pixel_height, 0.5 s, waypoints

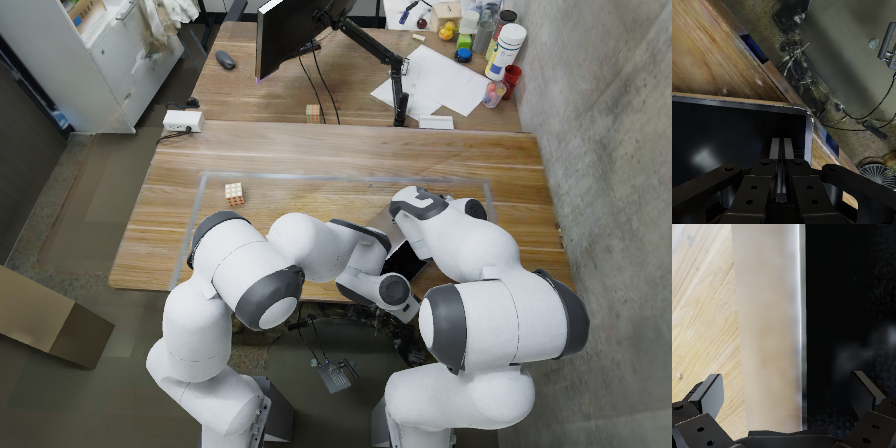R 201 1056 578, -33 88 33, 62 47 -63, 85. L 142 1167 426, 4 95 32, -68 26 -68, 1. Camera 1207, 0 87 50, 100 0 0

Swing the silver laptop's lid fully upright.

R403229162500500500501 L384295035500500500499
